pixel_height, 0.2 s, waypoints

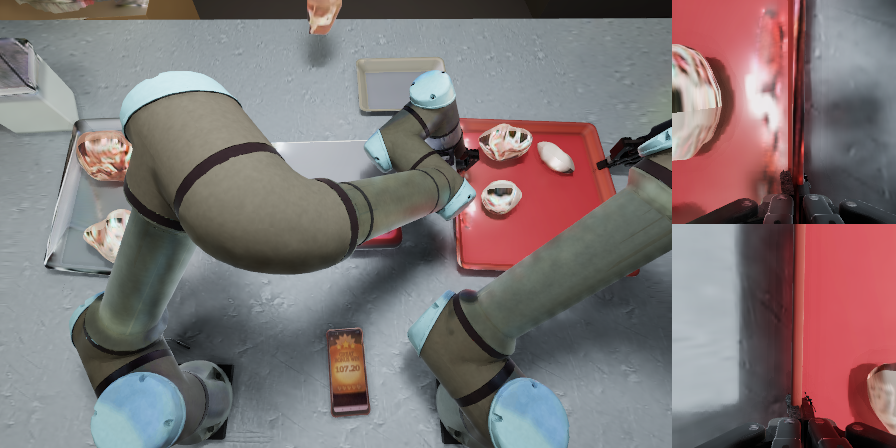R 695 729 472, -44 90 4, -89 -44 6, 3. L 300 726 441, 43 90 -3, -90 43 9, 4. Camera 767, -1 92 39, 100 1 0

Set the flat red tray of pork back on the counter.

R600167027500500500499 L453178029500500500499
